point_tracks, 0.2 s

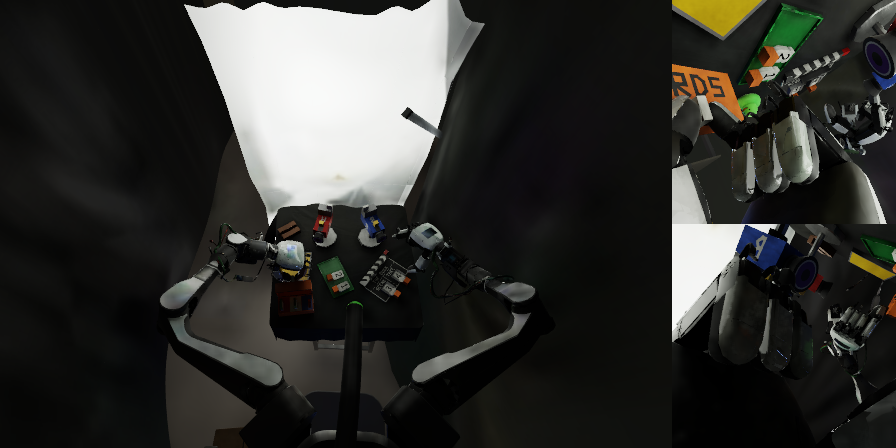R 230 97 1214, -78 43 47, 37 90 -21, 97, tips 26 133 65, 32 7 74, 20 72 4, 37 72 -9, 51 70 -22. L -145 182 1189, 9 93 37, 99 -11 4, 8, tips 28 -88 78, 26 -53 80, 14 -73 20, 29 -74 7, 44 -78 -6. Camera 1182, -1 -54 -84
0: (435.6, 238.0, 1.158)
1: (396.7, 236.7, 1.226)
2: (410.8, 268.4, 1.202)
3: (0.026, 0.133, 0.065)
4: (0.032, 0.007, 0.074)
5: (0.020, 0.072, 0.004)
6: (0.037, 0.072, -0.009)
7: (0.051, 0.070, -0.022)
10: (287.5, 246.2, 1.145)
11: (296.7, 278.2, 1.189)
12: (288.4, 279.2, 1.188)
13: (0.028, -0.088, 0.078)
14: (0.026, -0.053, 0.080)
15: (0.014, -0.073, 0.020)
16: (0.029, -0.074, 0.007)
17: (0.044, -0.078, -0.006)

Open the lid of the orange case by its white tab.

10: (287.5, 245.5, 1.156)
11: (295.6, 277.3, 1.201)
12: (289.0, 278.0, 1.200)
13: (0.028, -0.089, 0.078)
14: (0.026, -0.054, 0.080)
